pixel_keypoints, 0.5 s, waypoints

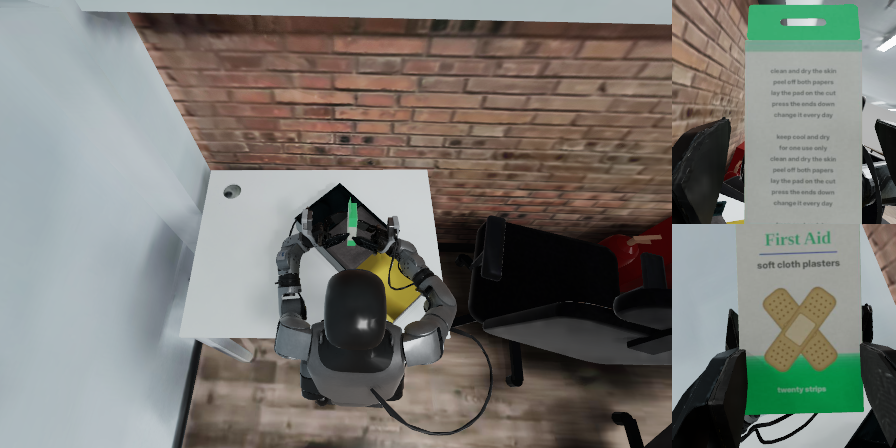R 54 18 1007, -87 -37 -33, 1 -67 74, 58. L 27 1 993, 87 -37 -34, 0 66 -75, 80. Camera 1103, -1 -46 -89

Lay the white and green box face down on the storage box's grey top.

R554532500520522503519497497 L478521495515515497514482491
